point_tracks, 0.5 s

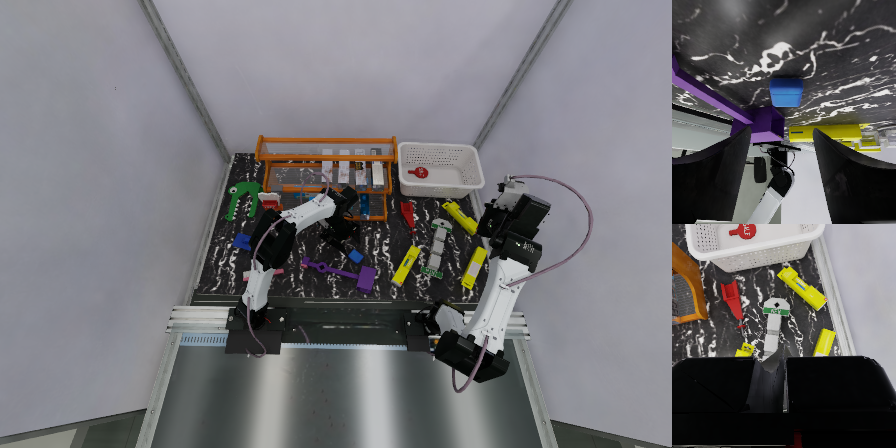R 432 -10 781, 18 -41 89, 97 19 -11, 0. L 54 86 988, 21 63 74, 66 -65 37, 68. Camera 975, -1 -49 -87
0: (496.7, 239.6, 0.674)
1: (478.7, 220.1, 0.782)
2: (485.7, 221.4, 0.780)
10: (344.3, 227.0, 0.899)
11: (357.9, 239.2, 1.004)
12: (342.8, 255.2, 0.972)

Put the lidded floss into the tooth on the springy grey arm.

10: (342.4, 229.9, 0.902)
11: (353.8, 244.2, 1.007)
12: (338.8, 259.7, 0.966)
